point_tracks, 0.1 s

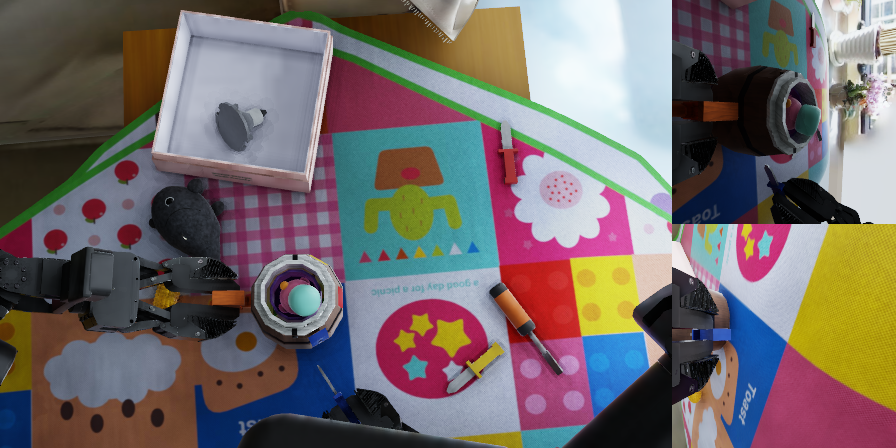R 13 208 1027, -38 -40 83, -84 54 -12, 10. L -124 88 1057, 88 11 46, 1 97 -24, 16. Camera 1115, 0 -23 -97
0: (394.3, 479.7, 0.927)
1: (358.7, 403.7, 1.029)
2: (336.4, 418.7, 1.026)
10: (123.9, 293.3, 1.002)
11: (227.2, 316.6, 1.053)
12: (227.8, 285.3, 1.062)

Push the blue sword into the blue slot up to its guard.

0: (394.1, 474.5, 0.929)
1: (356.7, 400.6, 1.031)
2: (341.5, 410.3, 1.028)
10: (123.9, 293.1, 1.002)
11: (227.4, 309.4, 1.055)
12: (227.8, 292.0, 1.060)
